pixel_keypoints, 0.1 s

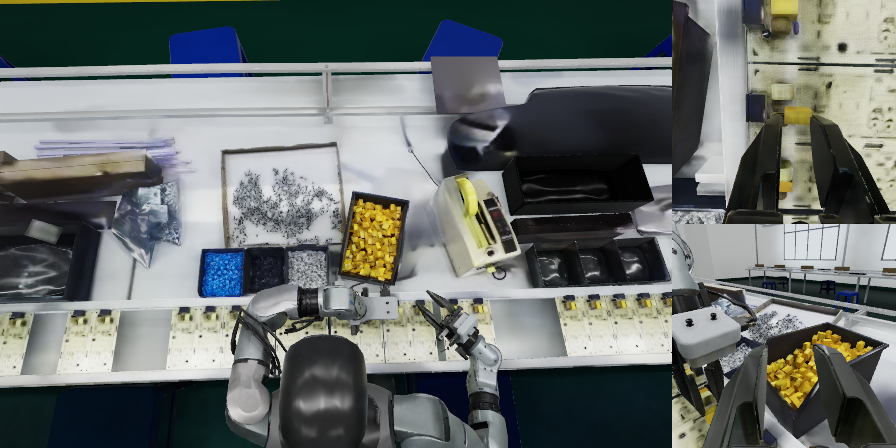R 198 168 869, -72 -68 14, 69 -67 26, 28. L 78 224 962, 33 33 88, 2 93 -36, 16. Camera 1079, 1 -34 -94

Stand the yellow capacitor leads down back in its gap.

R630671500581626499596599501 L518625505532641507531629501
